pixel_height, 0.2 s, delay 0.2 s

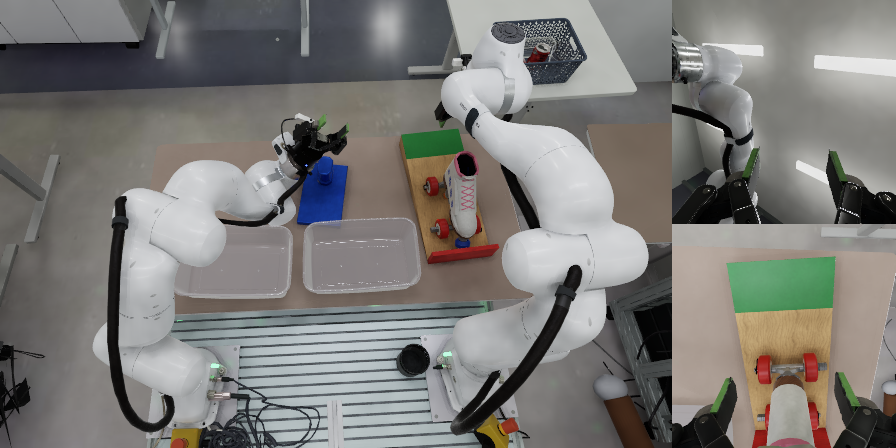R 348 918 756, -2 99 14, 99 0 13, 88. L 4 808 661, 55 -83 2, -83 -55 -5, 63. Camera 1179, 1 90 43, 100 -1 0

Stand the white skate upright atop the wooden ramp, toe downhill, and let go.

R456124258500500500500 L336124370500500500501
